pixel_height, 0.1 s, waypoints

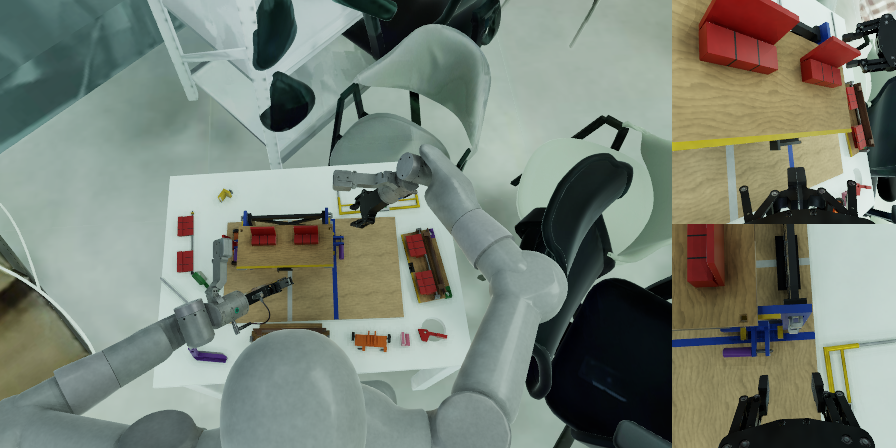R 45 1153 528, -51 86 -2, -3 0 100, 40. L -133 1143 347, 60 61 52, 72 -69 -2, 0. Camera 1278, 0 92 40, 100 1 0

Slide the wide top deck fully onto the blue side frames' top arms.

R356215126500500500501 L286273127500499501500
